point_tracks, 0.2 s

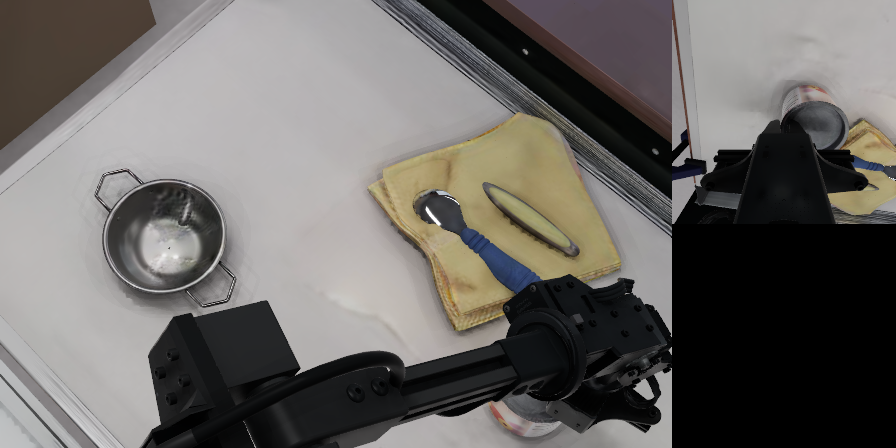R 172 123 741, 4 39 92, -83 -50 25, 8. Camera 790, 0 -40 -92
0: (610.8, 349.1, 0.631)
1: (594.8, 407.0, 0.738)
2: (559.4, 385.7, 0.745)

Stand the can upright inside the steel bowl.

0: (607.7, 344.1, 0.631)
1: (585.2, 400.3, 0.739)
2: (560.2, 385.3, 0.744)
